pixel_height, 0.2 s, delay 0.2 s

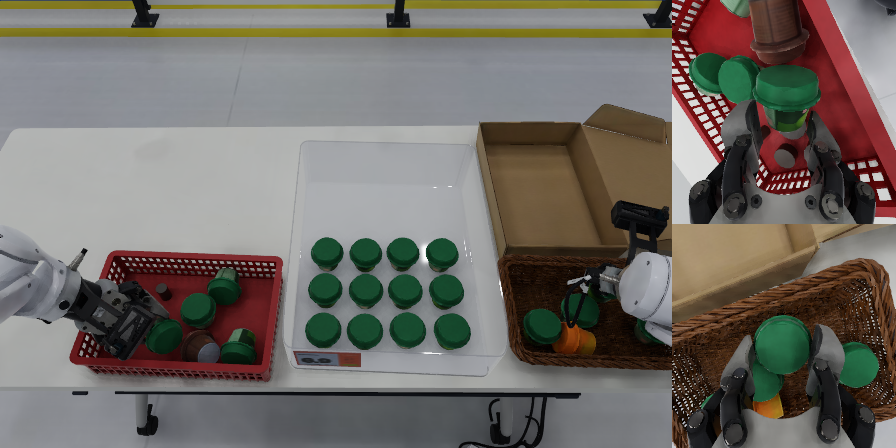R 436 699 372, 20 83 53, 94 -1 -34, 60. L -305 712 306, 52 85 7, -53 38 -75, 49. Camera 773, -1 82 57, 100 2 0

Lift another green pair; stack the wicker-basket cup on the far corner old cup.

R607255145501495501489 L150312111493490485490
